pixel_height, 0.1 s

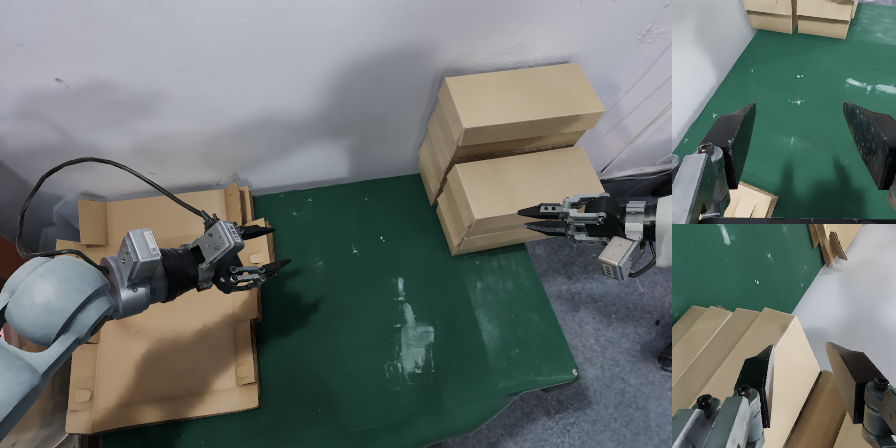R 304 581 305, -74 58 33, -56 -81 17, 36. L -81 611 271, 72 52 46, 51 6 -86, 56. Camera 809, 1 89 45, 100 -1 0

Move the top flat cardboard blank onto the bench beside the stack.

R514232223503493503499 L269259191498499499499
